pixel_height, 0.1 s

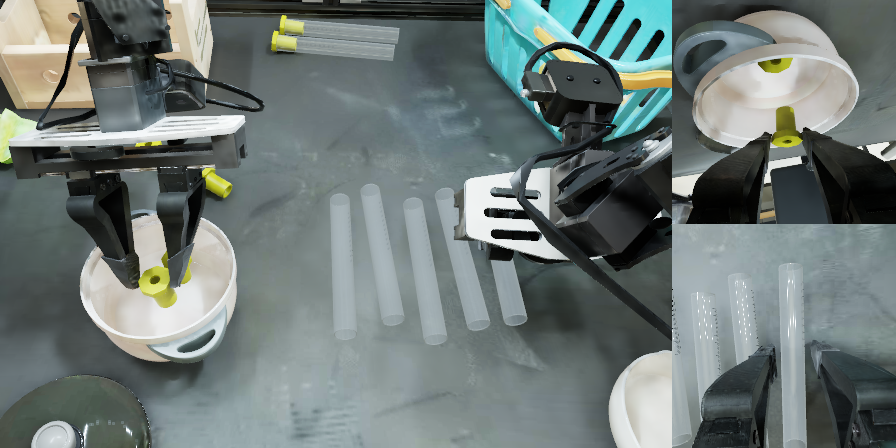R 157 407 307, -13 86 50, 99 13 3, 25. L -124 353 231, 10 87 -48, 99 -12 0, 23. Camera 426, 2 78 62, 100 -2 0

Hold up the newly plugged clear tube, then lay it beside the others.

R502240017500501500499 L148262084501498497477
